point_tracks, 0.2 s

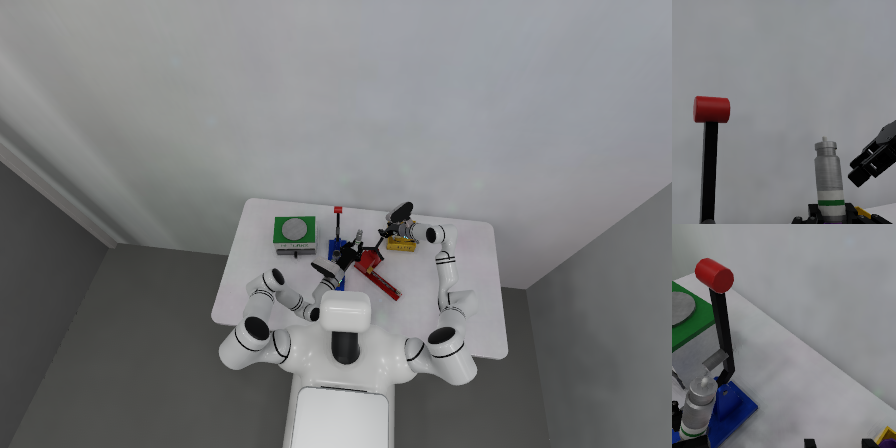R 194 16 1368, -37 -5 93, 78 -56 28, 41. L 84 74 1347, 54 -68 49, 84 40 -37, 21. Camera 1379, 0 -51 -86
0: (402.3, 230.0, 1.256)
1: (379.8, 232.5, 1.359)
2: (391.3, 223.8, 1.376)
10: (341.2, 266.4, 1.288)
11: (362.5, 245.6, 1.339)
12: (353.3, 241.1, 1.354)

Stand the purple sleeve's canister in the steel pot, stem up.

0: (400.1, 229.6, 1.232)
1: (375.4, 232.6, 1.329)
2: (387.1, 224.4, 1.351)
10: (341.4, 266.3, 1.288)
11: (361.4, 244.7, 1.341)
12: (354.7, 241.5, 1.352)
